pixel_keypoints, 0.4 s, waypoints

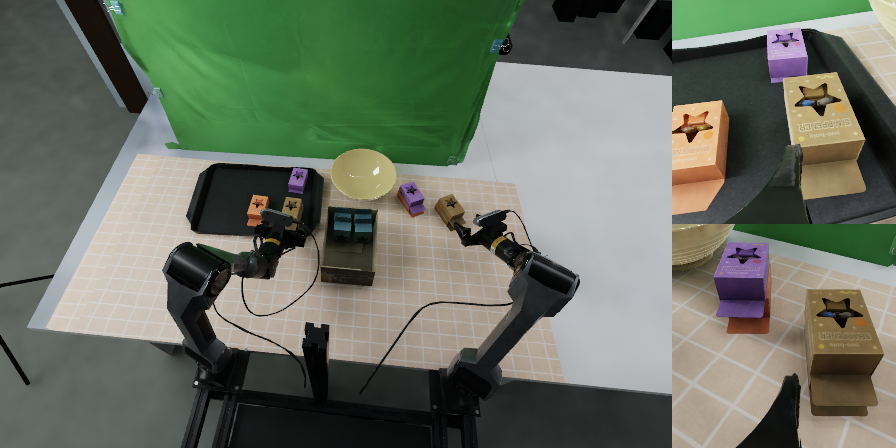R 403 -5 1085, -36 -48 80, 92 -32 23, 72. L -141 -2 1053, 19 -49 85, 96 28 -5, 73. Camera 982, 2 -54 -84

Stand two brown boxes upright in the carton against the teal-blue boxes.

R660528500 L437538505465507503433499505
